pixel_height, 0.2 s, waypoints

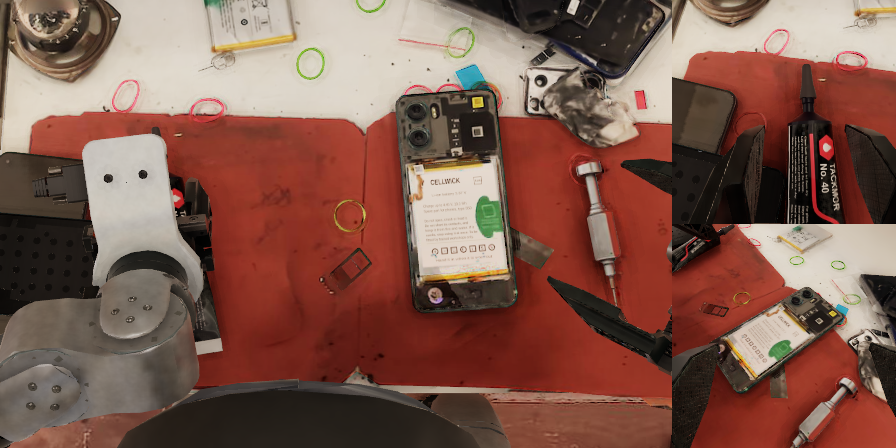R 163 575 107, -72 46 51, 56 -3 83, 82. L -126 655 153, -11 72 69, 99 2 14, 45. Camera 695, 0 98 19, 100 0 0

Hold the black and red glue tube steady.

R601230120 L167196024501498499499
